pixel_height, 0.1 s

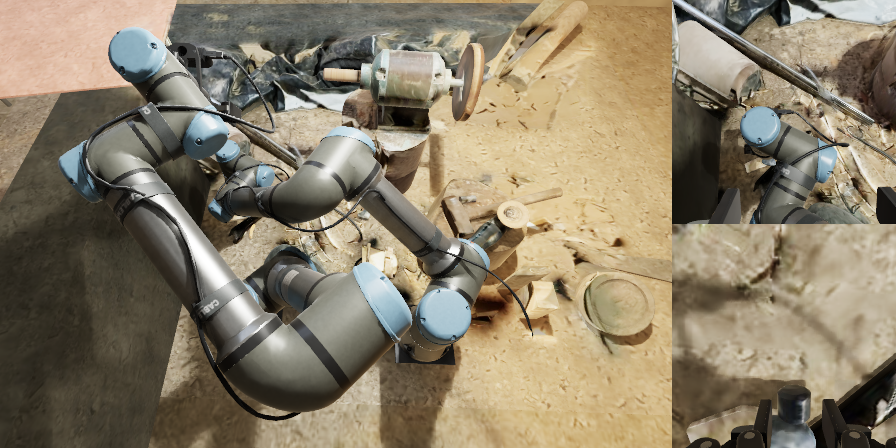R -334 1159 695, 0 100 -1, 100 0 -1, 36. L -273 608 585, 4 89 46, 100 -1 -6, 88. Camera 1206, 1 88 47, 100 -1 0

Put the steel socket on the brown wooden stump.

R248206031500500500500 L215122597500500500501
